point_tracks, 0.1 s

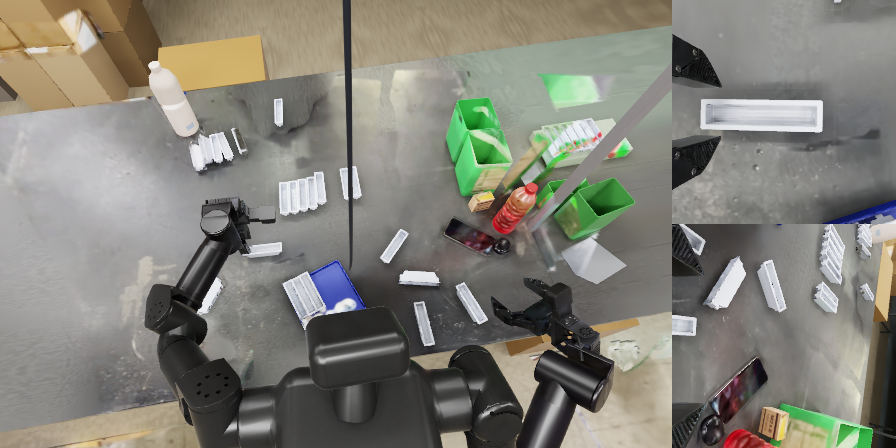R 459 174 1063, -35 -38 86, 89 -43 17, 103. L -300 68 1309, 2 46 89, 11 88 -46, 45. Camera 1268, -2 -46 -89
0: (538.6, 312.7, 0.960)
1: (485.3, 297.9, 1.052)
2: (521.9, 277.4, 1.073)
10: (238.1, 228.4, 1.203)
11: (246.9, 253.1, 1.295)
12: (246.8, 235.7, 1.324)

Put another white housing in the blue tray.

10: (240.1, 231.6, 1.220)
11: (248.5, 256.1, 1.311)
12: (248.5, 238.7, 1.342)
